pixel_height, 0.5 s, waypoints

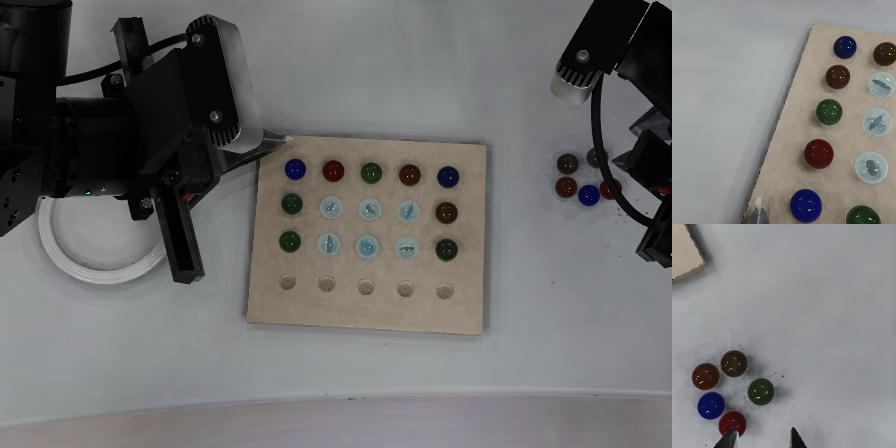R 178 648 253, -36 91 21, 51 0 86, 22. L -52 674 266, 82 53 23, 26 1 -96, 0. Camera 691, -1 95 30, 100 1 0

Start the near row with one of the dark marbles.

R604154017500500500499 L264146014499499502500
